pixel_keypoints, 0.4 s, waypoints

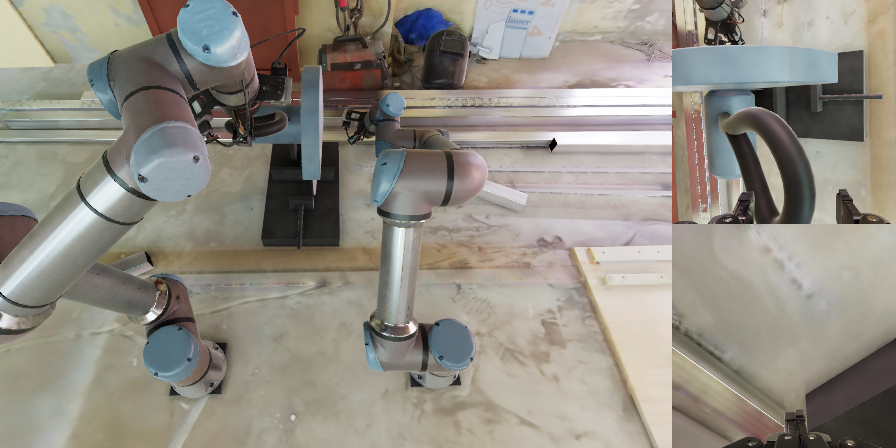R 65 -319 1352, -35 12 93, -69 63 -35, 0. L -177 -207 728, -10 8 99, -4 100 -8, 59. Camera 1084, 1 -52 -85

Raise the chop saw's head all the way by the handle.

L401299447411372455413309456
